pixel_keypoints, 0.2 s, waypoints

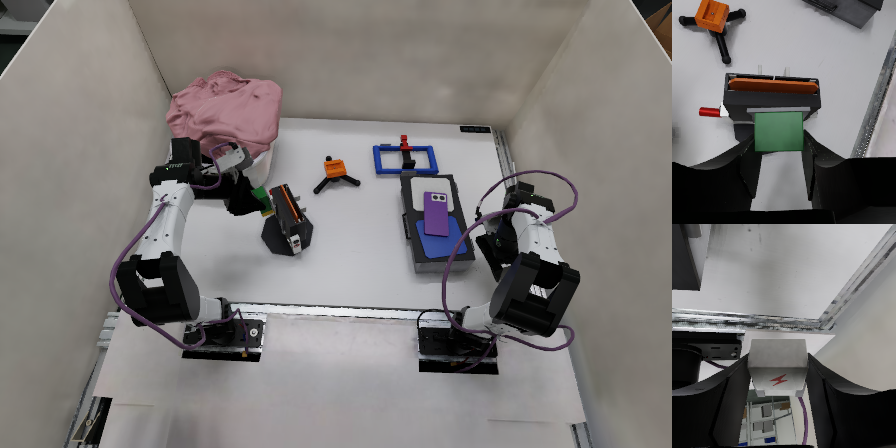R 442 126 942, 16 57 81, 95 -30 2, 50. L -193 -61 906, 82 -3 57, 43 68 -59, 38. Camera 988, 2 -48 -87

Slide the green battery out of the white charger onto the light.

R684533518659569522679567516 L375463500426472505421456495
